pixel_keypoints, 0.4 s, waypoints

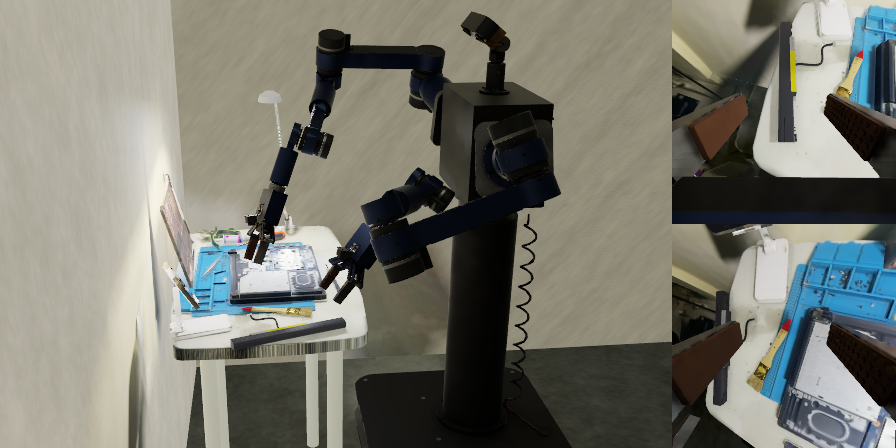R -204 92 1882, -31 95 -5, -38 -8 92, 75. L -15 163 1773, -60 80 3, -39 -31 87, 74. Camera 853, 0 -94 -34

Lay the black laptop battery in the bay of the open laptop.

L521571509485623504497643513
